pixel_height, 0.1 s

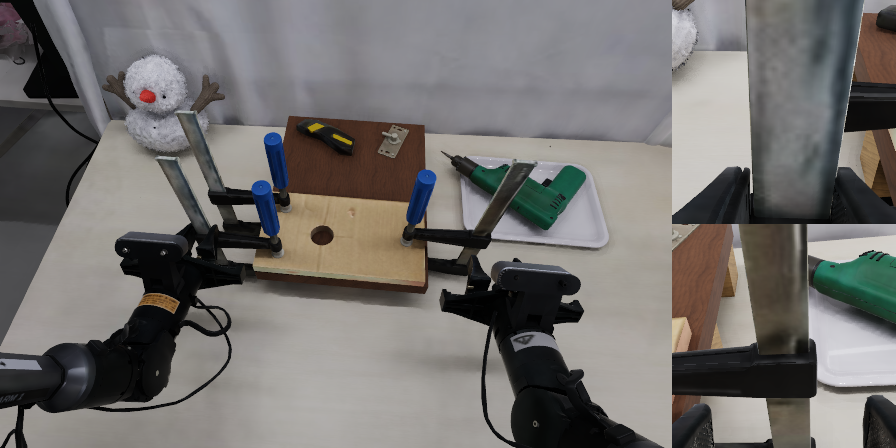R 214 504 245, 6 40 91, 100 3 -8, 49. L -197 524 309, 11 29 95, 99 -2 -10, 29. Camera 664, 0 85 53, 100 0 0

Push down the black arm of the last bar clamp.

R495268160500500500501 L203249109492501502499
